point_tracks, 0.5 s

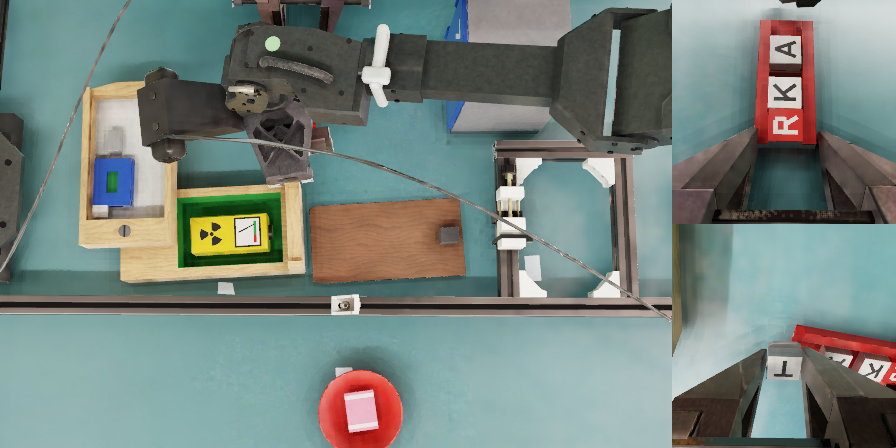R -49 -106 799, 8 15 99, -14 -98 16, 18. L -37 -193 838, -1 89 46, -100 -2 2, 32. Camera 804, -1 -18 -98
0: (273.6, 92.2, 0.681)
1: (293.8, 144.4, 0.796)
2: (289.4, 111.3, 0.802)
10: (302.0, -54.0, 0.783)
11: (280.9, 56.3, 0.839)
12: (326.2, 56.9, 0.838)

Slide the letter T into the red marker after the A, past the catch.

0: (274.1, 98.7, 0.695)
1: (295.4, 141.7, 0.811)
2: (293.2, 124.6, 0.814)
10: (302.2, -52.2, 0.786)
11: (295.2, 57.5, 0.843)
12: (312.4, 57.7, 0.842)
